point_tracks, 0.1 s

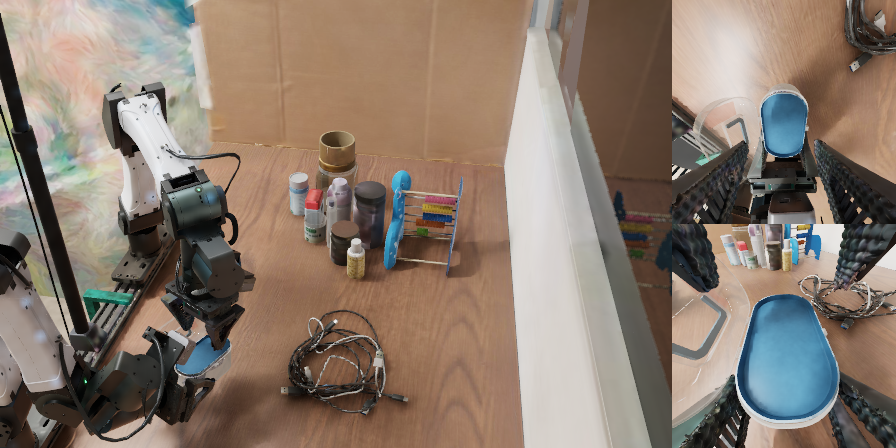R -237 256 1097, 52 -7 85, 81 35 -46, 56. L -217 177 1076, -7 85 51, 80 35 -48, 65. Camera 914, 0 -81 -59
0: (138.3, 398.5, 0.994)
1: (177.8, 366.9, 1.114)
2: (210.3, 387.9, 1.079)
10: (200.6, 272.4, 1.015)
11: (221.9, 343.6, 1.056)
12: (185.4, 321.3, 1.096)

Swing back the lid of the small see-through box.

0: (138.2, 398.4, 0.994)
1: (179.9, 368.2, 1.112)
2: (208.0, 386.3, 1.082)
10: (203.2, 277.9, 1.026)
11: (220.9, 350.4, 1.062)
12: (184.8, 328.3, 1.103)
